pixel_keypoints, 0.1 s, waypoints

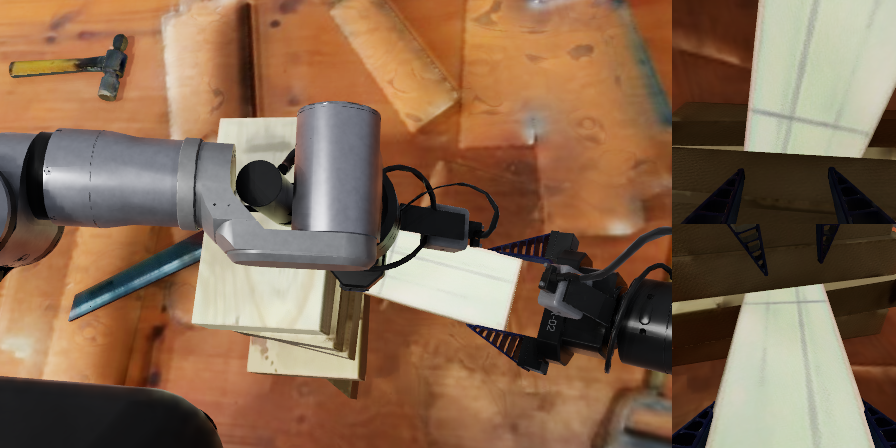R 172 75 783, -81 -14 57, 31 -93 21, 89. L 36 22 789, 18 17 97, -9 98 -16, 56. Camera 891, -22 -28 -94

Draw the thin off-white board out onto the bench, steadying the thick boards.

R758629498643638504659554494 L516503500528573501534483499
